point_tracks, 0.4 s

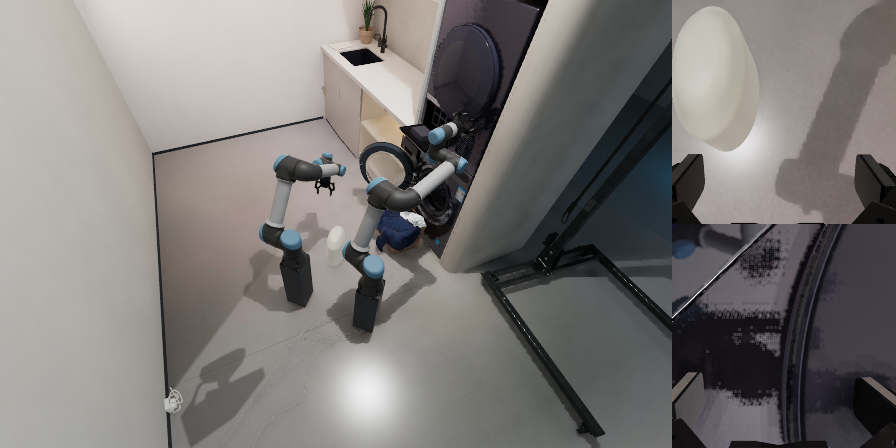R 730 -562 1732, 79 -42 45, -41 -90 -12, 85. L -87 -217 2311, -9 91 41, -98 -16 14, 85. Camera 2073, 0 -67 -74
0: (455.5, 127.7, 1.677)
1: (472.4, 130.6, 1.738)
2: (465.5, 112.6, 1.725)
10: (325.4, 178.5, 2.262)
11: (317.2, 193.2, 2.319)
12: (331.2, 195.4, 2.304)

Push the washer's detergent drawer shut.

0: (454.1, 128.9, 1.671)
1: (471.2, 131.7, 1.732)
2: (464.3, 113.6, 1.719)
10: (325.4, 178.5, 2.261)
11: (317.2, 193.2, 2.319)
12: (331.2, 195.4, 2.304)
